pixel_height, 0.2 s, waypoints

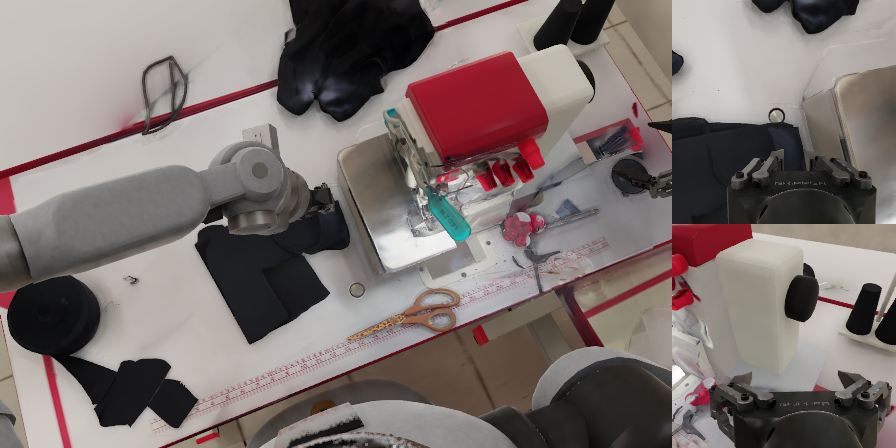R 458 832 411, -62 58 52, 64 0 77, 102. L -20 921 341, 29 93 24, 94 -33 11, 26. Camera 978, 0 95 32, 100 0 0

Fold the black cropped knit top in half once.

L319214091501500499501
